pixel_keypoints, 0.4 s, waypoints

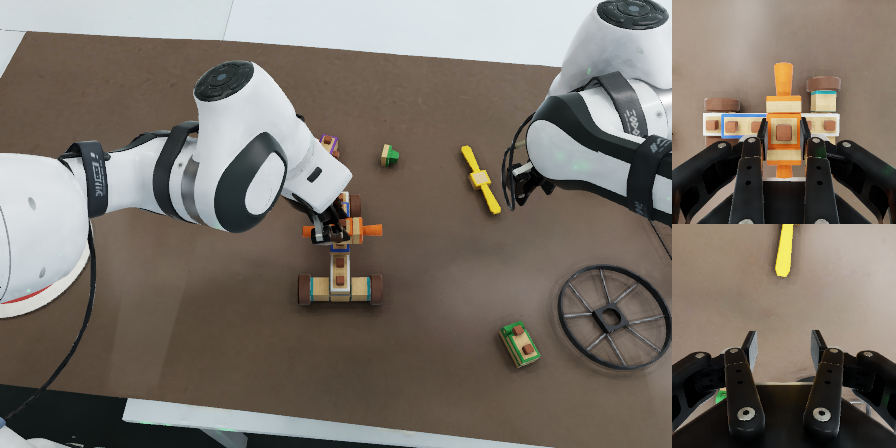R 316 -50 851, 1 50 87, 92 -34 19, 49. L 8 5 837, 36 46 81, 1 87 -50, 31. Camera 859, -1 -49 -87

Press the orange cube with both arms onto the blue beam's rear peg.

R723383499677465499715442500 L474452507502517518503500499
